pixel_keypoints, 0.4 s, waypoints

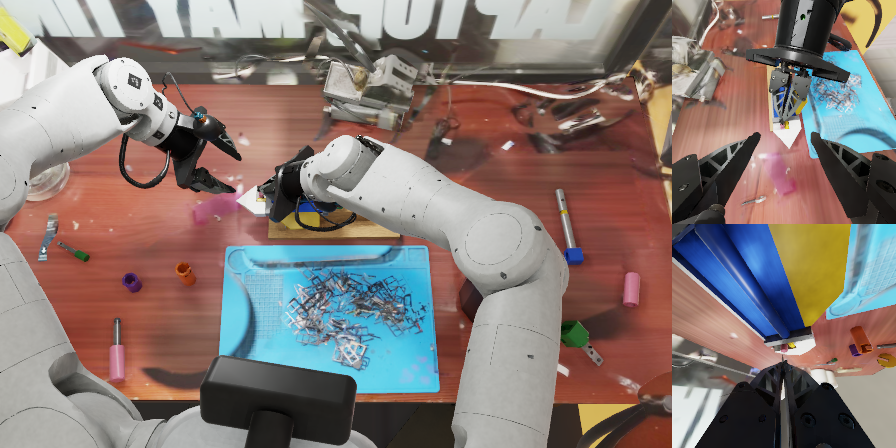R -135 -64 1137, -65 5 76, -38 84 -38, 0. L -178 -91 1083, 57 39 72, -8 91 -42, 70. Camera 1121, 0 -42 -91

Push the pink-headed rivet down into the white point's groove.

R466441505429443505425457505 L347373500395458499402388501
